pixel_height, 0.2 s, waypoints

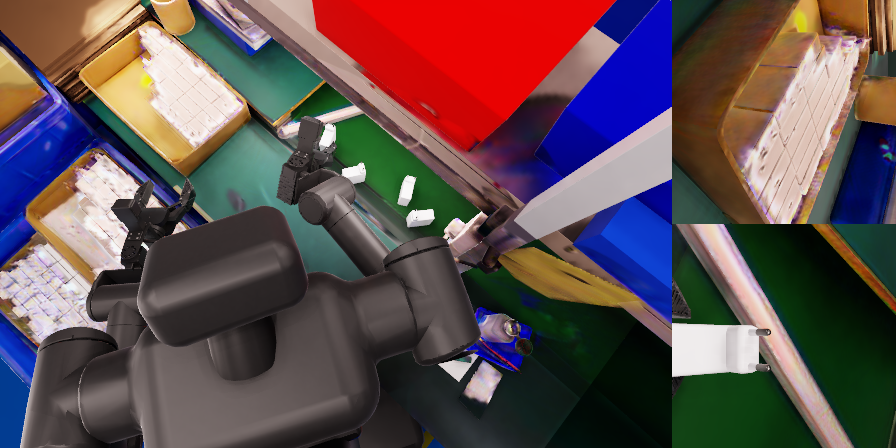R -23 1013 483, 26 68 69, 94 -1 -34, 26. L -417 978 370, 5 35 94, 99 -12 -1, 96. Camera 1056, 0 97 25, 100 0 0

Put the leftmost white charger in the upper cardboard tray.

R313144072510496506487 L173178092492518488491
